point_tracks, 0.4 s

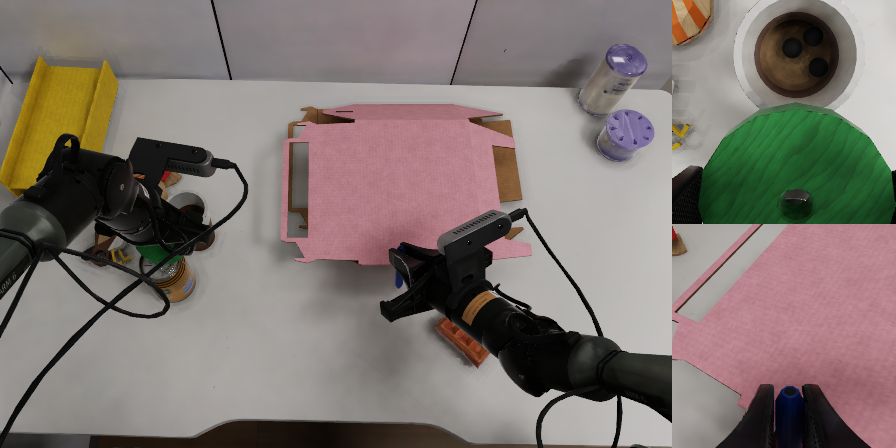R 87 41 773, -55 -43 71, 82 -41 39, 11. L -229 12 783, 3 25 97, 97 22 -9, 77. Camera 863, 1 -40 -91
0: (467.2, 303.1, 0.687)
1: (392.9, 260.0, 0.767)
2: (411.2, 250.0, 0.779)
10: (130.0, 208.4, 0.667)
11: (197.8, 241.2, 0.779)
12: (129.1, 224.8, 0.787)

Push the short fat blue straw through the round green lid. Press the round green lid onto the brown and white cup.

0: (436.6, 309.1, 0.679)
1: (357.2, 261.8, 0.742)
2: (368.2, 252.1, 0.750)
10: (130.0, 208.2, 0.667)
11: (193.8, 240.3, 0.779)
12: (132.8, 225.6, 0.787)
